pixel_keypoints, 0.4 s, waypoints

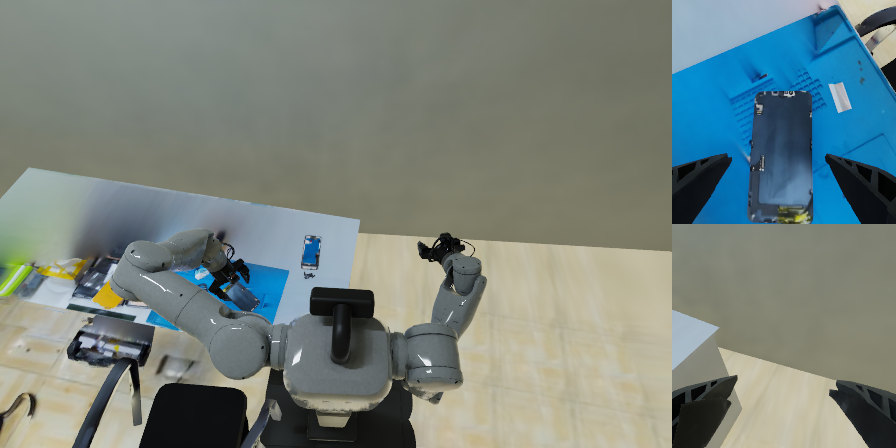R 343 65 1242, -15 -37 92, 98 -18 9, 79. L -358 240 1273, 24 69 68, -61 65 -44, 78. Camera 1265, 2 -55 -83

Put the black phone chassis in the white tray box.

L391578537394622532415590535
